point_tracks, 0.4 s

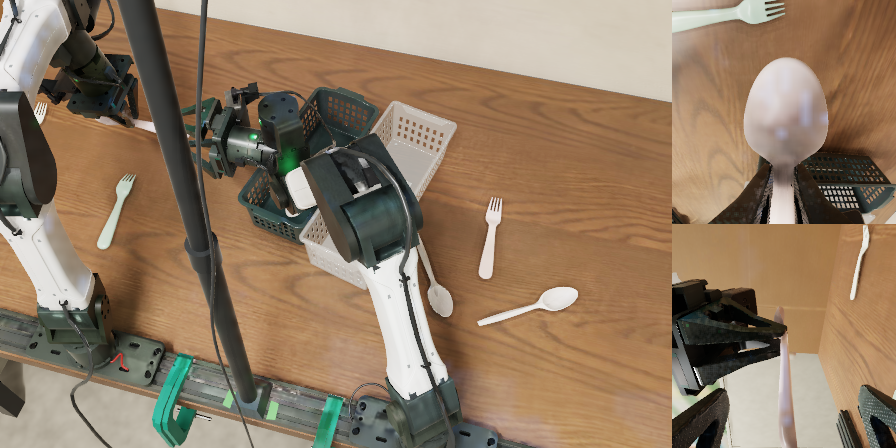R -243 -140 1035, -97 -19 14, 4 48 88, 74. L -319 -163 1034, 23 48 85, 25 -87 42, 14. Camera 977, 0 -54 -84
0: (252.7, 147.2, 1.018)
1: (171.2, 114.6, 0.994)
2: (185.9, 150.7, 1.076)
10: (87.6, 65.7, 0.933)
11: (133.8, 109.8, 1.042)
12: (125.4, 127.3, 1.027)

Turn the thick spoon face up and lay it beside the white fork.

0: (249.6, 144.3, 1.018)
1: (168.1, 111.0, 0.992)
2: (182.9, 146.8, 1.076)
10: (87.6, 65.7, 0.933)
11: (132.1, 113.3, 1.039)
12: (127.1, 123.7, 1.030)
